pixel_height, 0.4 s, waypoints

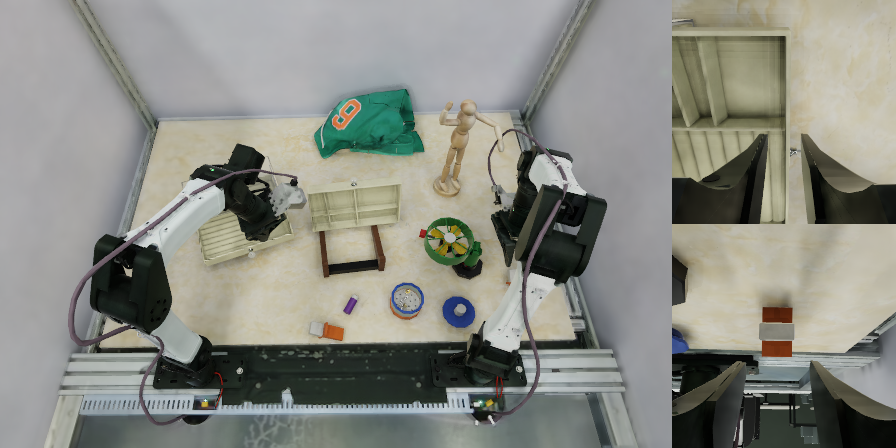R 402 885 404, 2 95 -32, 100 1 8, 47. L -195 848 466, 36 92 14, 34 1 -94, 24. Camera 952, -3 87 50, 100 3 0

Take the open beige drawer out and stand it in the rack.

R518259068500500500501 L270237075500499501501
